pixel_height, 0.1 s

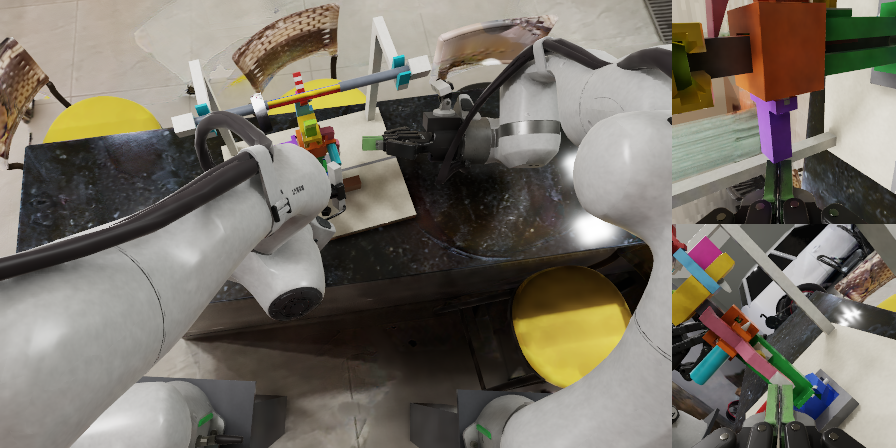R 53 800 435, -100 0 -2, -1 71 71, 0. L -134 742 376, -23 50 84, 13 87 -48, 0. Camera 917, -1 95 32, 100 1 0

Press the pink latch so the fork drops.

R369143116500500500500 L270155176500499500500
